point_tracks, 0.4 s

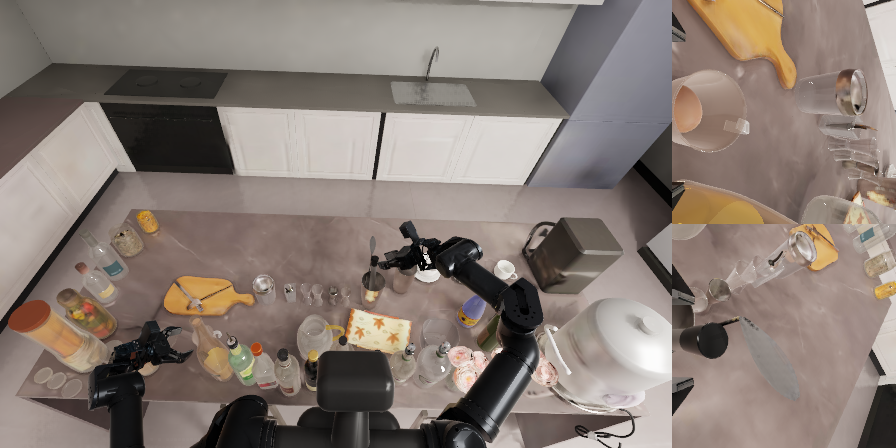R 180 137 1210, -72 19 67, 54 -44 72, 53. L -517 408 1133, 62 1 78, 63 60 -50, 92. Camera 1241, 3 -67 -74
0: (412.7, 256.8, 1.130)
1: (380.1, 266.0, 1.184)
2: (388.6, 255.9, 1.236)
10: (150.8, 351.3, 1.039)
11: (194.2, 353.9, 1.104)
12: (181.4, 328.8, 1.161)

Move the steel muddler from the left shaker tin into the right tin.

0: (409.0, 257.6, 1.139)
1: (376.8, 266.5, 1.193)
2: (385.4, 256.8, 1.245)
10: (150.8, 351.4, 1.039)
11: (194.2, 354.0, 1.104)
12: (181.3, 328.8, 1.161)
